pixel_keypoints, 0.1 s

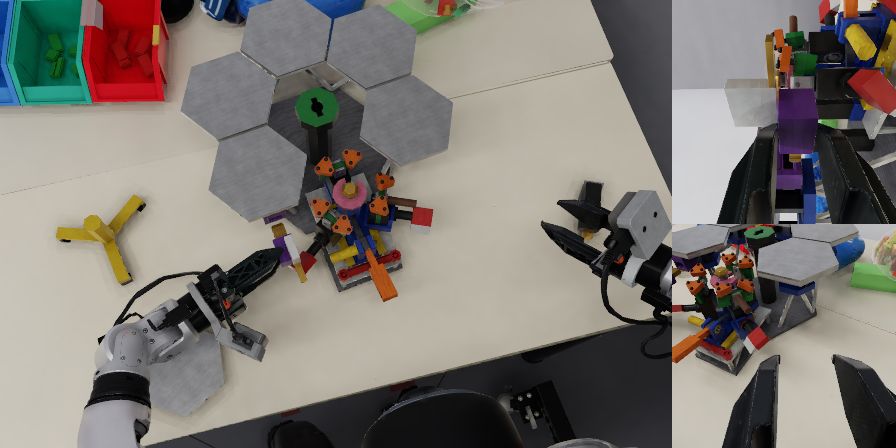R 250 -8 763, -72 -46 52, 65 -70 29, 30. L -73 40 829, 81 -56 17, 0 29 96, 20. Camera 929, 0 -31 -95

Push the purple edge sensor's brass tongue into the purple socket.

R824569500710511501732469499 L358632497441548484439543506
